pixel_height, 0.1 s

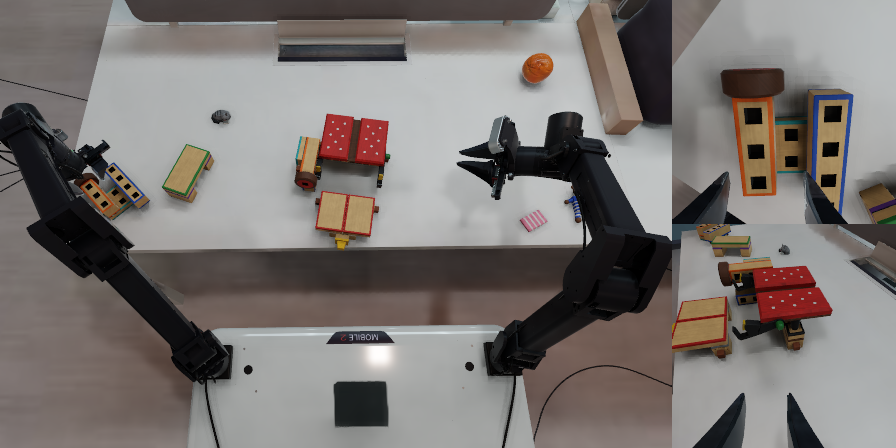R 277 737 435, -86 42 30, 33 0 94, 29. L -546 814 413, -10 99 11, 71 -1 70, 49. Camera 907, 1 93 36, 100 -1 0

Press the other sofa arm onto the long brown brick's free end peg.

R465159170500500500501 L091187084498499498501
